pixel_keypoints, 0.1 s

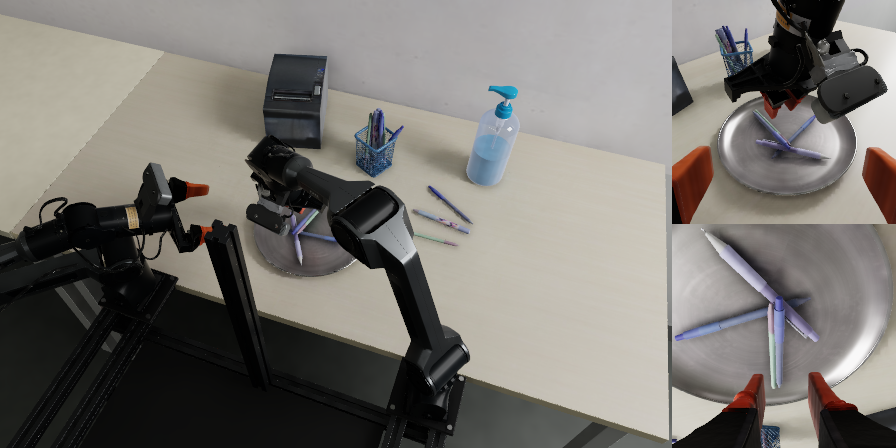R -87 -41 1170, 12 34 93, -87 -42 27, 30. L -239 -27 1055, 86 -13 49, 42 75 -52, 98. Camera 1019, 0 -60 -80

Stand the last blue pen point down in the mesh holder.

R446437501467479502450467500 L310491500385516499366444501
